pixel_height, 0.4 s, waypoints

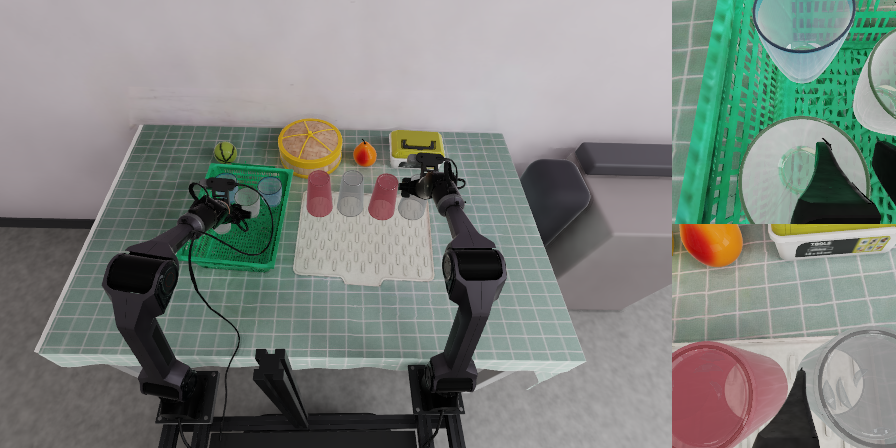R 266 809 670, 0 80 60, 100 3 -5, 70. L -290 855 607, -7 82 58, 100 9 -1, 34. Camera 926, 2 83 56, 100 -3 0

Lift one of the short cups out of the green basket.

R418191113498500500517 L228213070500498499466
